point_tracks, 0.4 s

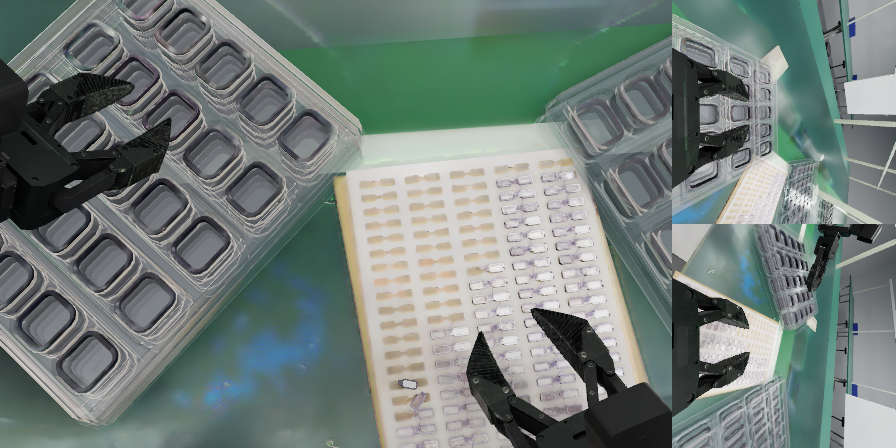R 148 90 753, -31 -59 75, 92 -39 8, 47. L -172 -105 801, 56 -44 71, 73 66 -18, 47. Camera 863, 0 -25 -97
0: (583.4, 436.9, 0.663)
1: (474.1, 344.6, 0.750)
2: (545.1, 313.4, 0.755)
10: (41.8, 159.4, 0.717)
11: (172.4, 132.0, 0.796)
12: (121.3, 85.7, 0.807)

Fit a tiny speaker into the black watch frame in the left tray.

0: (526.7, 481.1, 0.691)
1: (428.2, 381.0, 0.773)
2: (497.8, 352.4, 0.779)
10: (47.3, 159.1, 0.722)
11: (176.8, 132.0, 0.800)
12: (126.1, 86.0, 0.812)
